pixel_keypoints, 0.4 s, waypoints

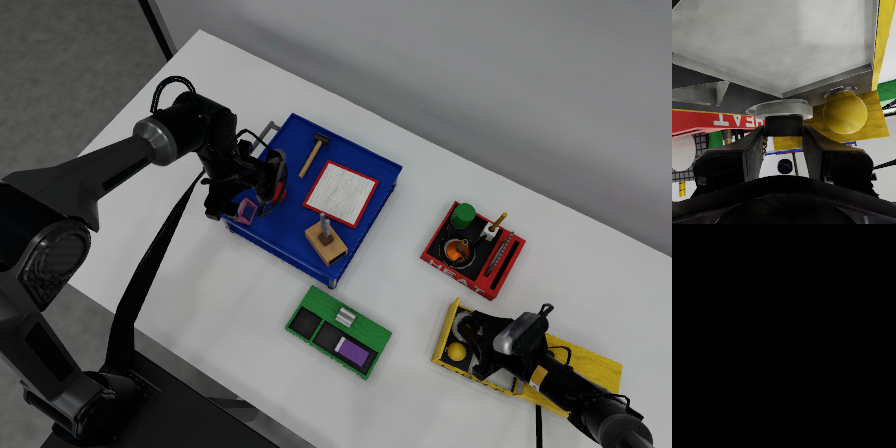R 243 179 770, -58 -40 71, -80 47 -38, 34. L -172 -45 765, 0 40 92, 30 -87 38, 58. Camera 835, 0 -39 -92

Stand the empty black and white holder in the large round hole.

R698709507642641497634650514 L388409500413433501395492499
